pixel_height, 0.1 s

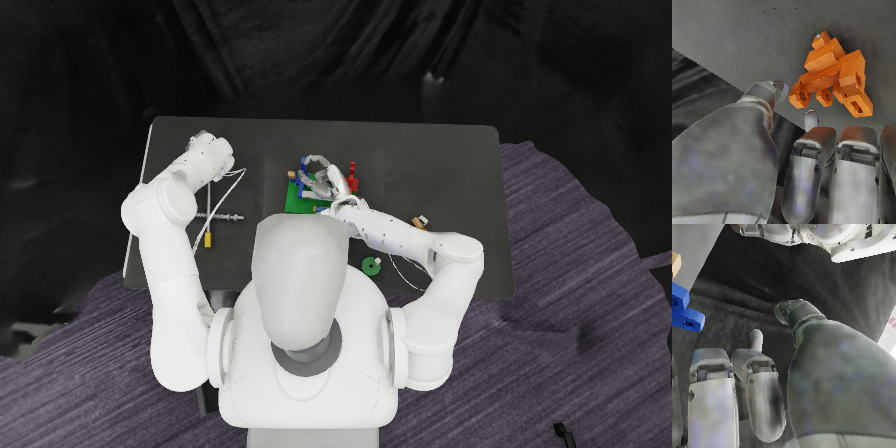R -81 1095 511, -93 10 35, -37 -23 -90, 28, tips -39 -80 197, -36 -115 195, -17 -77 100, 3 -78 93, 23 -84 83. L -355 1175 617, 19 96 20, -91 10 40, 34, tips -46 73 199, -44 116 199, -20 75 101, 1 77 96, 18 80 85. Camera 1240, 1 95 30, 100 -1 0

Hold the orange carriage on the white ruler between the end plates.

R303168145500500500501t500500500i500501500 L221149061500500500503t500500500i500500500r500500500l500500500
